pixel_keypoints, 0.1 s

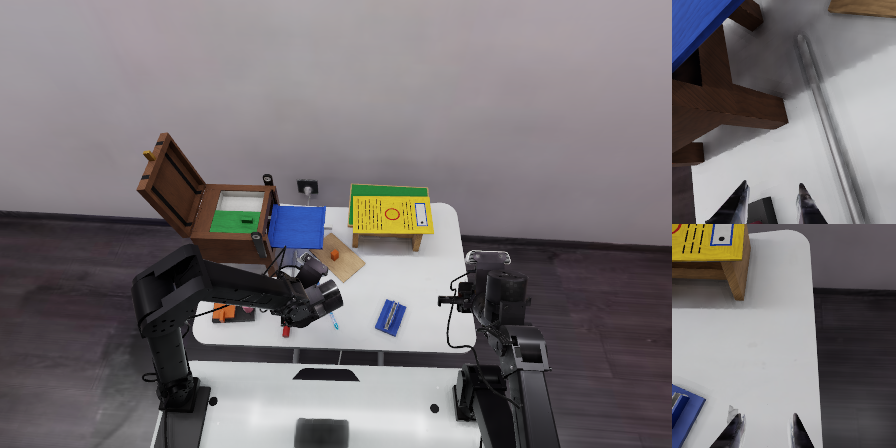R 285 131 849, 5 -22 97, 100 2 -4, 22. L -120 148 998, -25 -19 95, 76 56 32, 25. Camera 1007, -2 -57 -82

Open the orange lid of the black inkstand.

R655630500624593500647594500 L427621489434614490419606498
